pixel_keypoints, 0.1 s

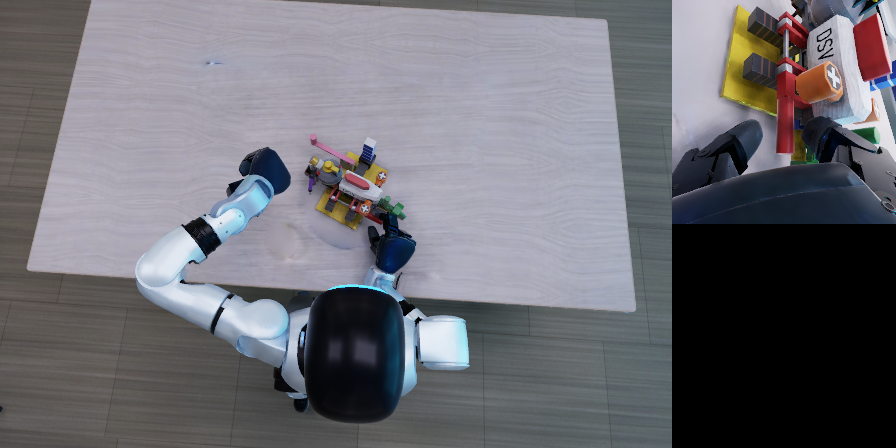R 97 -6 968, -35 -65 68, 31 -76 -57, 31, tips -18 70 128, -17 109 126, -51 51 54. L -178 -80 848, -65 7 76, 65 -47 60, 85, tips 11 33 126, 10 132 134, 43 43 56. Camera 996, 0 -23 -97

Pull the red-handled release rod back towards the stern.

R564548503538506502545486507t500500500i500500500m500500500 L447431500435428502395461498t500501500i500500500m500500500
